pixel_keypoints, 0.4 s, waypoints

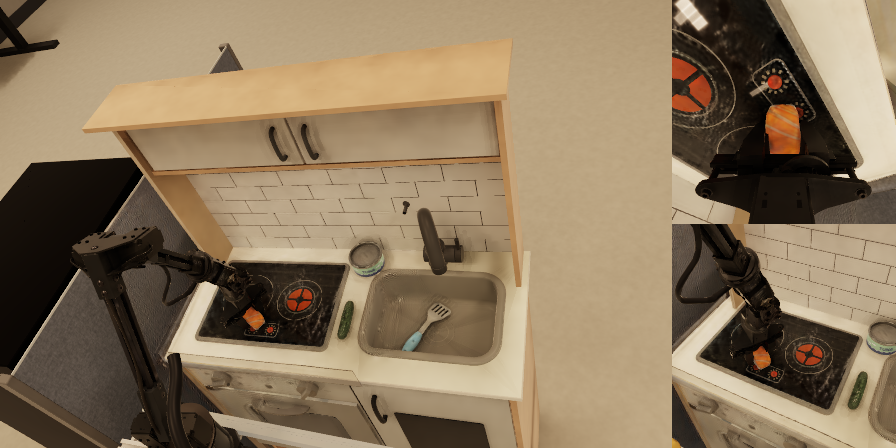R -164 172 1086, 14 55 82, -70 64 -31, 31. Camera 916, -29 -65 -70

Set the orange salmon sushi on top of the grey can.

R390576482416611482401632485
